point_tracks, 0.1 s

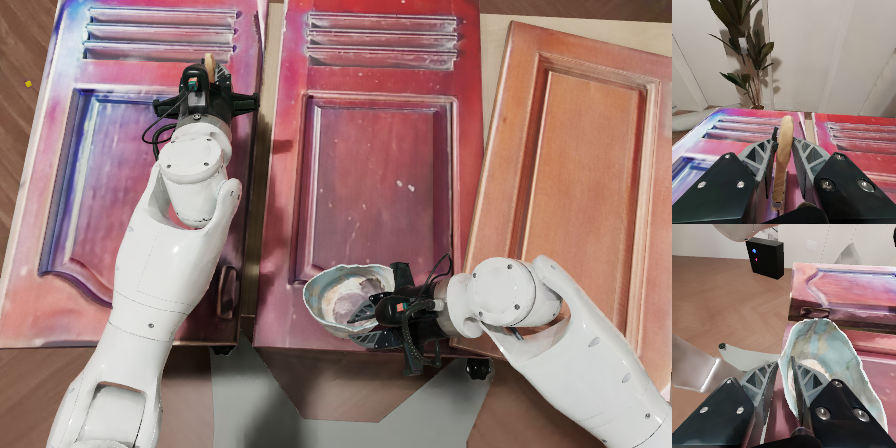R 35 146 870, -70 28 65, -10 -95 30, 15. L -191 -233 939, -6 -73 68, 100 -6 2, 16. Camera 1001, 0 -29 -96
0: (428.9, 311.5, 0.792)
1: (362.2, 340.2, 0.864)
2: (359.4, 315.2, 0.875)
10: (203.9, 119.9, 0.858)
11: (222.8, 70.7, 0.940)
12: (199.0, 72.1, 0.939)

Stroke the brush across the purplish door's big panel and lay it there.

0: (428.9, 311.4, 0.792)
1: (362.7, 344.7, 0.862)
2: (358.9, 310.8, 0.877)
10: (186.1, 133.0, 0.833)
11: (203.0, 83.5, 0.917)
12: (189.3, 81.7, 0.914)
